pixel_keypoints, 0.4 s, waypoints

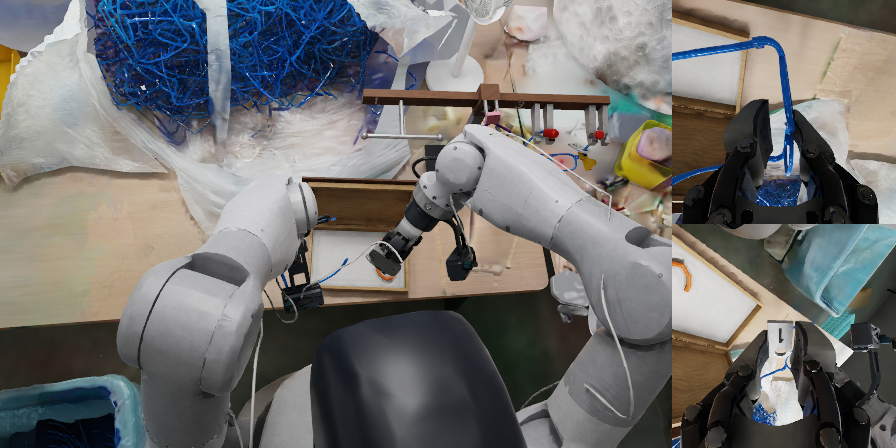R 85 68 974, -46 68 57, -46 37 -81, 20. L -102 71 1036, -8 37 92, -96 23 -17, 17. Camera 1144, 0 -34 -94

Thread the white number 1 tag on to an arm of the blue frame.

R585488500550555492545561508 L458518497452552499463550496
